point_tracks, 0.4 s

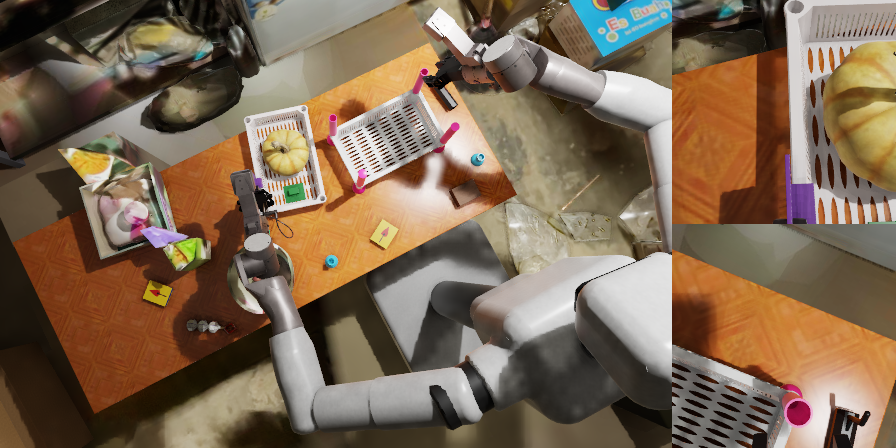R 230 -356 1081, -36 -23 91, 66 -75 7, 39. L -208 -88 1188, -15 -62 77, 98 -21 3, 3. Camera 1258, 0 -9 -100
0: (465.3, 68.6, 0.972)
1: (426.0, 81.7, 1.079)
2: (442.1, 63.5, 1.083)
10: (256.1, 218.0, 1.095)
11: (259.6, 188.9, 1.188)
12: (251.0, 190.7, 1.188)

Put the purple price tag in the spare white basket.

0: (465.3, 68.5, 0.972)
1: (426.1, 81.5, 1.079)
2: (442.0, 63.5, 1.083)
10: (257.0, 218.9, 1.112)
11: (263.0, 189.8, 1.206)
12: (249.8, 192.6, 1.205)
